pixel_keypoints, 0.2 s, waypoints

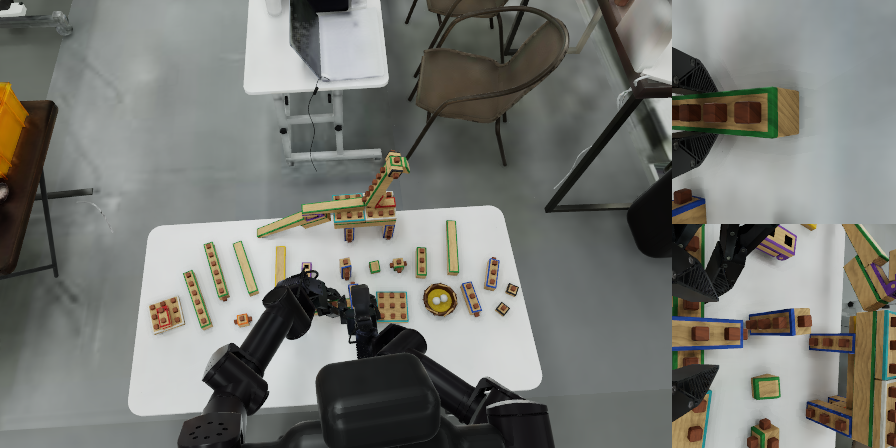R 57 219 1440, -8 -31 95, 99 -12 4, 58. L 7 249 1489, 50 33 80, -13 -89 44, 31. Camera 1464, -1 -45 -89

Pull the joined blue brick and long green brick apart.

R523636507507609507530604506 L482609500502616495503626505
